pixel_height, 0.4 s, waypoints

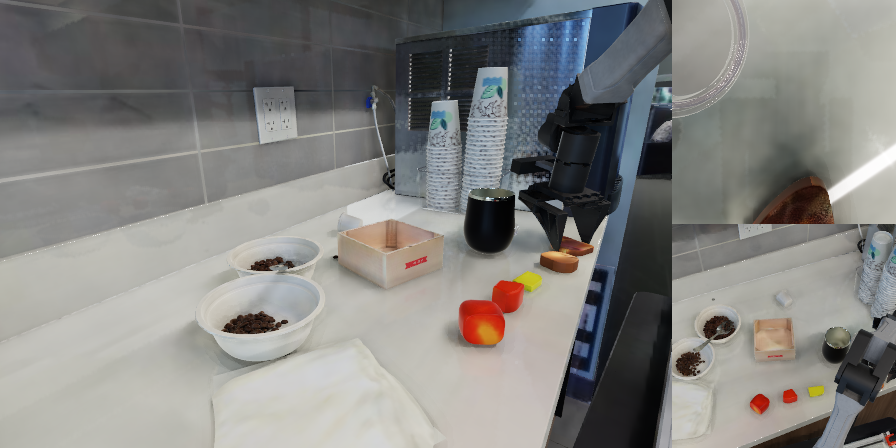R 428 263 655, -3 99 15, 96 -1 28, 66. Camera 280, -1 31 95, 100 4 0

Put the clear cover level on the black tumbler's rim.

R544198088513558518485
